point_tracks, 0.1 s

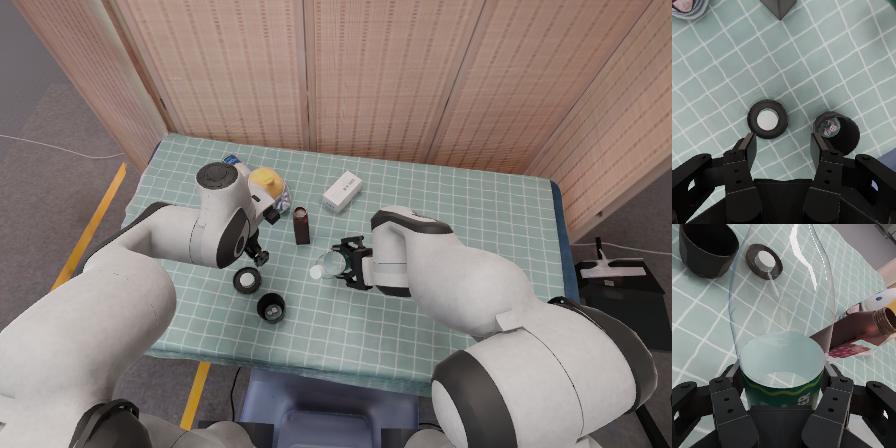R 5 101 998, -71 3 70, -12 -99 -7, 61. L -211 74 917, -3 48 88, 76 58 -30, 49. Camera 1041, 2 -48 -88
0: (372.7, 263.2, 0.914)
1: (339.7, 276.3, 1.001)
2: (336.0, 246.6, 0.995)
10: (241.2, 231.5, 0.812)
11: (260.5, 262.7, 0.906)
12: (241.2, 245.7, 0.927)

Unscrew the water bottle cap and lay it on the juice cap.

0: (369.5, 265.5, 0.912)
1: (333.4, 269.3, 0.992)
2: (333.7, 253.7, 0.992)
10: (249.9, 228.9, 0.802)
11: (267.1, 261.8, 0.895)
12: (250.3, 242.4, 0.919)
